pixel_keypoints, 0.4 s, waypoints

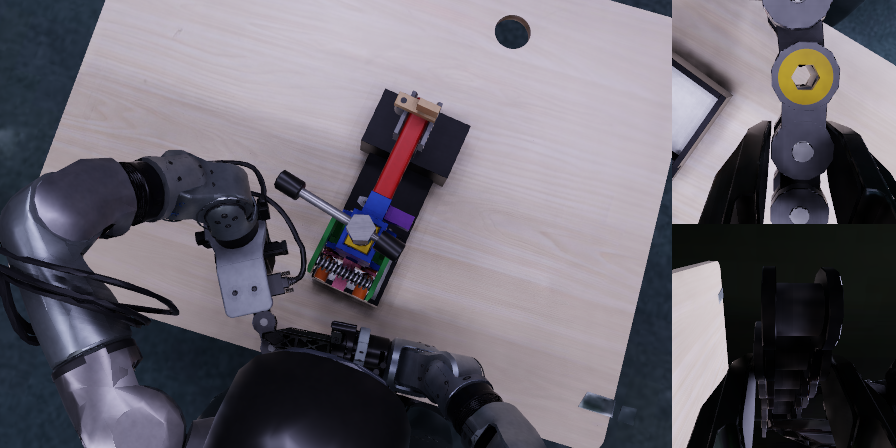R -71 127 954, -98 -20 4, -1 -14 -99, 31. L -97 56 966, 8 49 87, -98 19 -2, 26. Camera 1082, 0 -17 -99

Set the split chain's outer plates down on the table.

R542711499439683481438683513 L390469503399545506416538506
